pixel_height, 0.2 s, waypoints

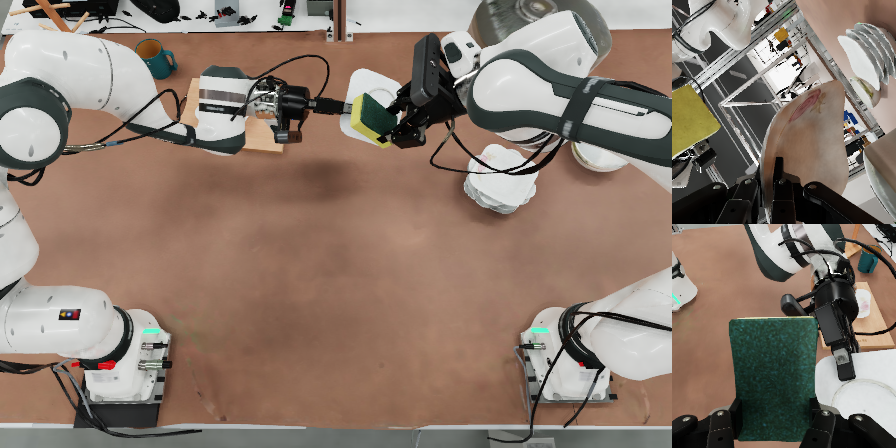R 87 661 458, -68 72 9, 14 0 99, 54. L 37 739 556, 98 -7 -19, 17 82 55, 10. Camera 1032, -1 93 36, 100 1 0

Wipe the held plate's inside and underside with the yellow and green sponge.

R376135351500503502460 L357109292436510491490
